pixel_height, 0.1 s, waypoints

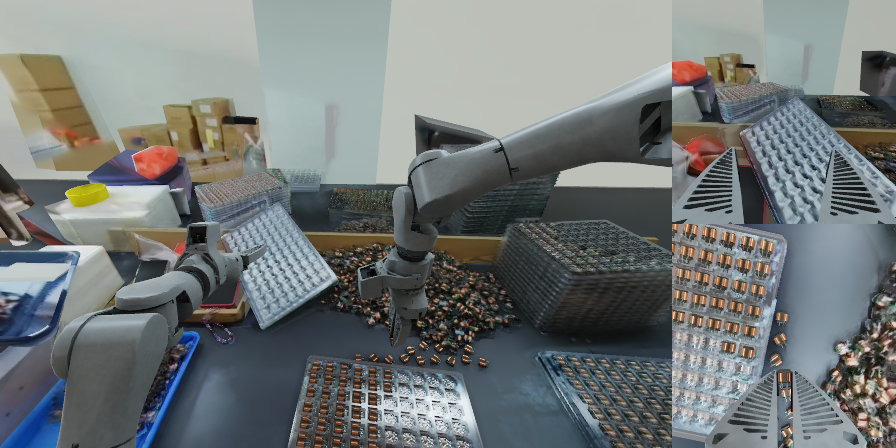R 140 535 406, 0 100 0, -9 0 100, 17. L -243 397 566, 0 34 94, 100 0 0, 119. Base. Camera 600, 0 50 87, 100 -1 0

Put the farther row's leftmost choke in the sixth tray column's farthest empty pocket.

R395340071501494499497 L239248202498500501500 B499500500
